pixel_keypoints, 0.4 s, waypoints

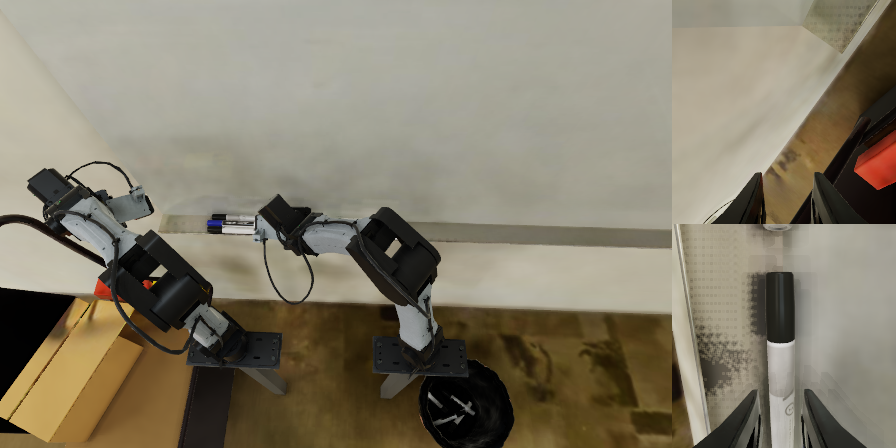R -102 -4 1052, -13 -18 98, 2 -98 -18, 24. L -504 -13 927, -23 0 97, 40 91 10, 28. Camera 965, -1 -47 -88

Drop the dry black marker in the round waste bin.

R463508527462506524462486525 L260490500282504500274479500
